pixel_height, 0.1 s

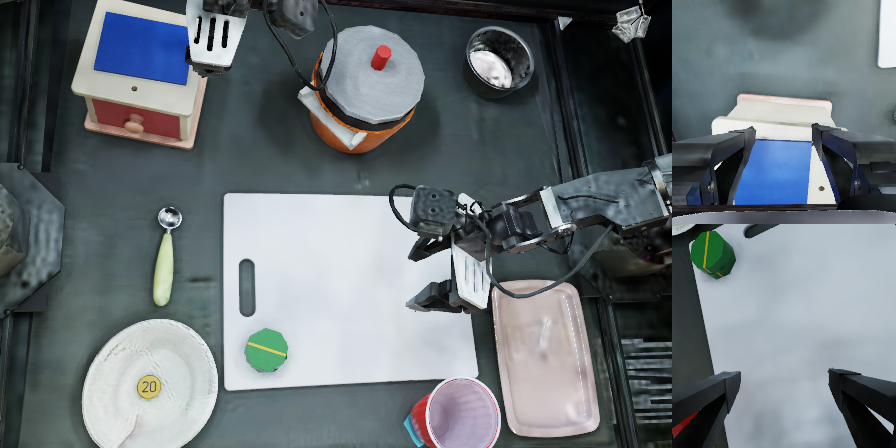R 285 761 191, -45 88 -16, 20 27 94, 67. L -2 699 458, 4 100 4, -4 4 -100, 46. Camera 854, 22 92 32, 97 -23 0

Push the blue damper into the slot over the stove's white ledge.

L203045143498505513499
